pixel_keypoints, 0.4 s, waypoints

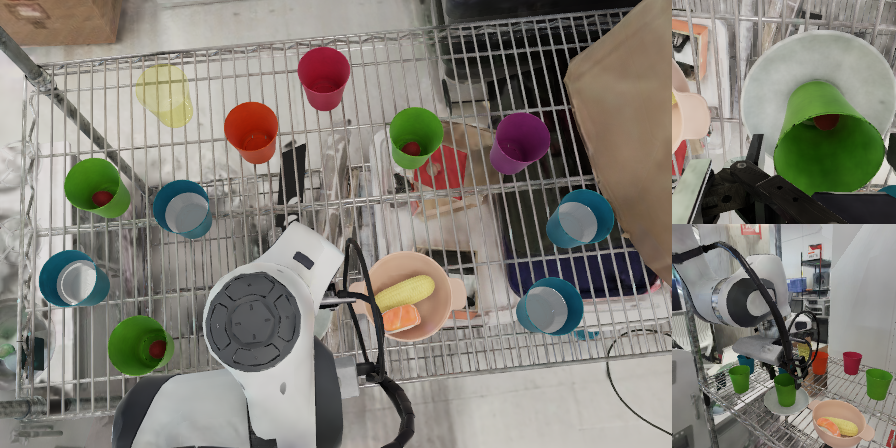R -72 99 778, -4 8 100, -98 17 -5, 89. Camera 855, 0 -26 -97

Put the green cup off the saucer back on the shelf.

R437620502464606500422617503
